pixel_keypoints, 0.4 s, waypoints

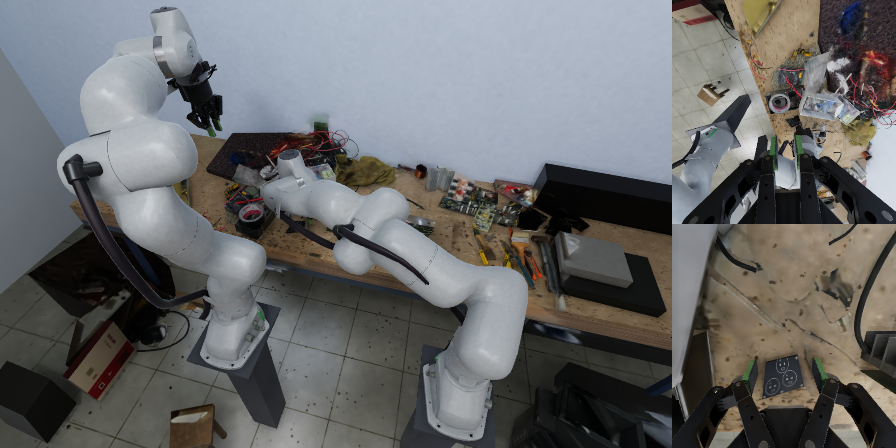R -144 -12 1407, 3 62 78, 97 17 -17, 79. L -387 -300 1113, 9 65 76, 46 -70 55, 27. Camera 1014, 0 -70 -72

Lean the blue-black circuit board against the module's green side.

R461465501454493500475499501 L365307500383355497376364502
